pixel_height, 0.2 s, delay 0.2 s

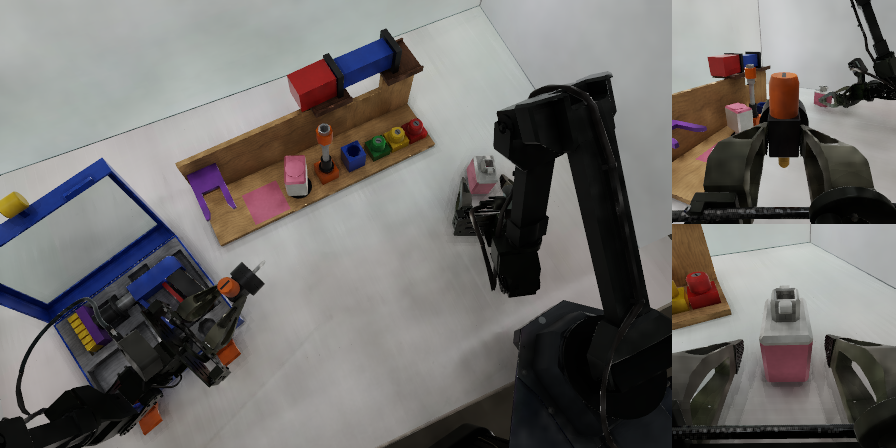R 269 729 358, -4 28 96, 100 3 4, 68. L -157 620 125, 67 -4 74, 74 0 -68, 26. Camera 763, -1 94 35, 100 1 0

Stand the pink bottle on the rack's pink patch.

R482184029500500501499 L232295143500500500474
